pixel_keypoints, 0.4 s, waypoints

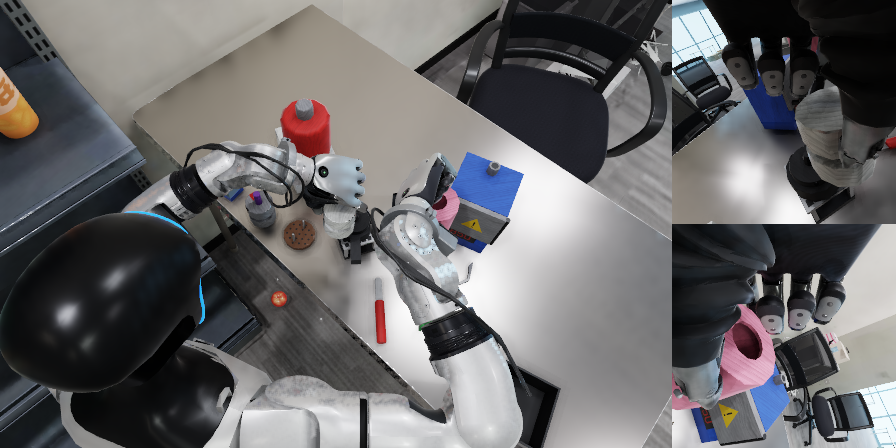R 152 -27 617, 52 35 78, 2 90 -43, 64, tips 4 -65 140, 1 -151 136, 15 -88 86, 26 -92 78, 38 -100 70. L 3 -29 699, -3 45 89, 100 -4 5, 51, tips 1 71 132, 1 142 132, 11 95 81, 26 99 78, 41 102 69. Camera 781, 0 -45 -89

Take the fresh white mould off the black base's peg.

R573415500602443493608503507t500500500i500500500 L484486573502538558471531568i500500500
